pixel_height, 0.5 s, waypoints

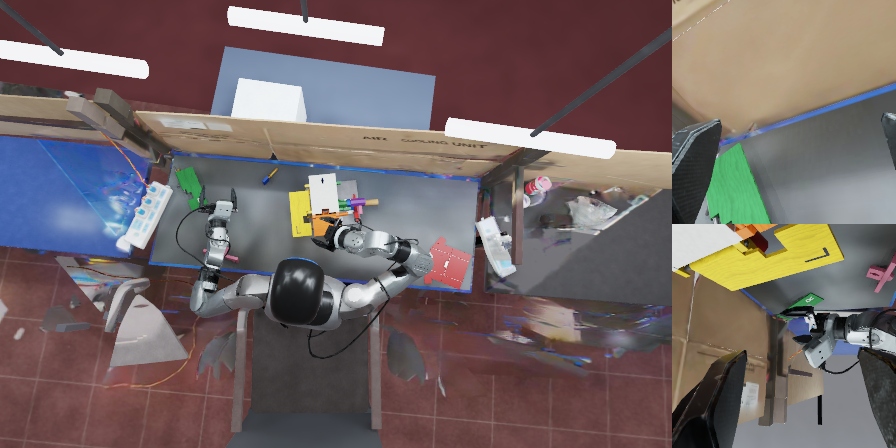R -49 1040 144, -67 67 32, -41 2 -91, 56. L -378 1156 290, -8 14 99, 87 50 0, 81. Camera 1270, 0 99 15, 100 0 0

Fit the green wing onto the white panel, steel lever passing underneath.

R318229230500500500501 L191186066474457445501
